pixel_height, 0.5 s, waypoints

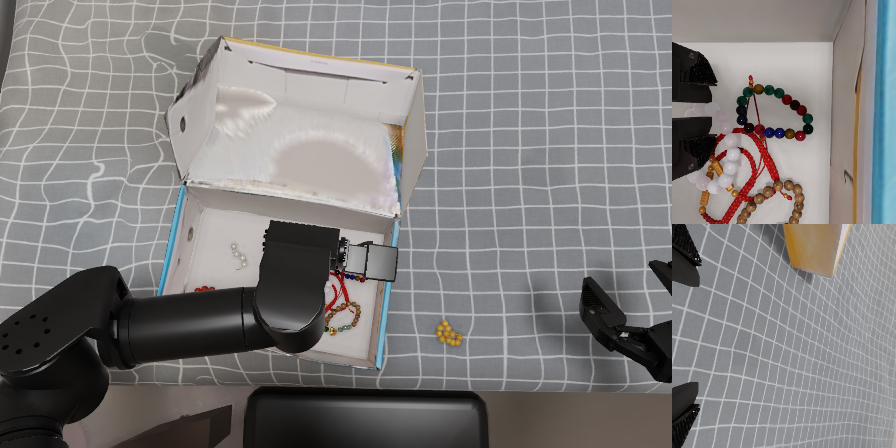R 354 668 77, -18 59 79, 97 -2 24, 82. L -79 826 108, -4 100 6, -14 5 -99, 13. Camera 856, -5 98 20, 100 5 0

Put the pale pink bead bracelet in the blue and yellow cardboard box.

L312257110500500500487
